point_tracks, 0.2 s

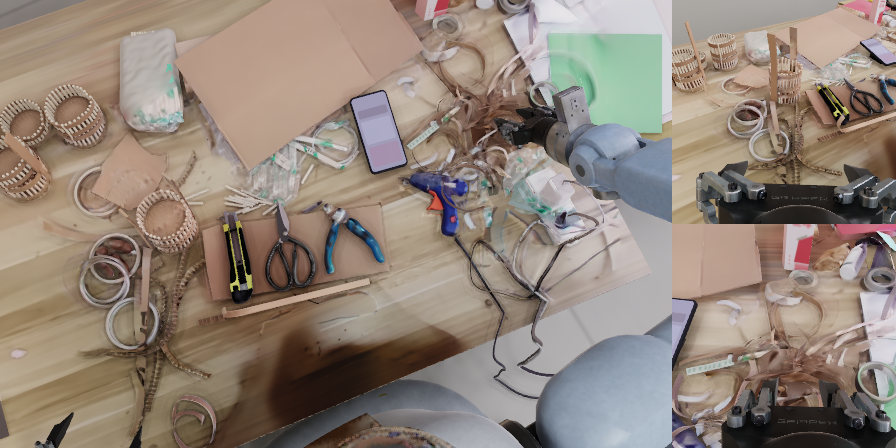R 308 -193 1350, -28 -32 90, 91 -39 14, 44. L -334 285 1101, 14 -55 83, 98 17 -6, 103. Camera 1322, 0 -28 -96
0: (543.0, 130.4, 1.242)
1: (492.0, 122.9, 1.346)
2: (523.2, 109.7, 1.355)
10: (72.5, 487.8, 1.001)
11: (148.6, 427.0, 1.097)
12: (67.2, 411.6, 1.104)

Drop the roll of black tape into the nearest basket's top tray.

0: (567.6, 120.8, 1.252)
1: (514.0, 114.5, 1.355)
2: (544.4, 99.5, 1.364)
10: (72.5, 487.8, 1.001)
11: (148.6, 426.9, 1.097)
12: (66.9, 411.6, 1.104)
